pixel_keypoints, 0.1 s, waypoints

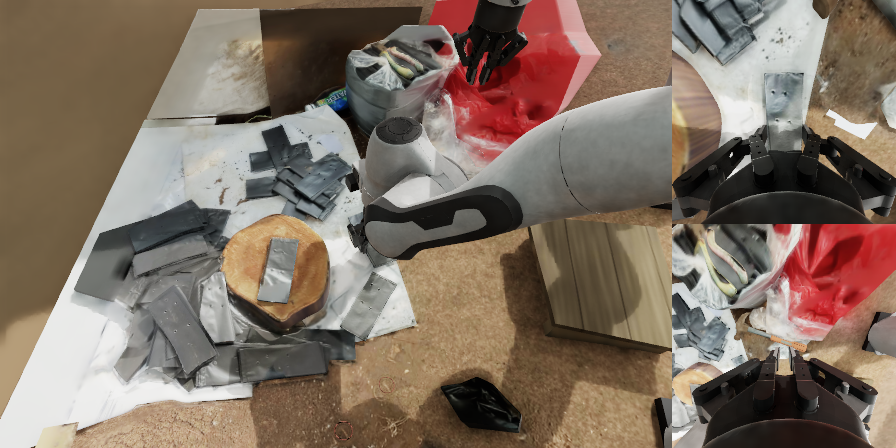R 271 -285 815, 0 55 84, 100 -1 1, 16. L 87 38 912, -2 55 84, 92 -32 23, 53. Camera 806, 0 -55 -83

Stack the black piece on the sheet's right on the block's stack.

R661186501631277500653277500 L531464421541512426513525432
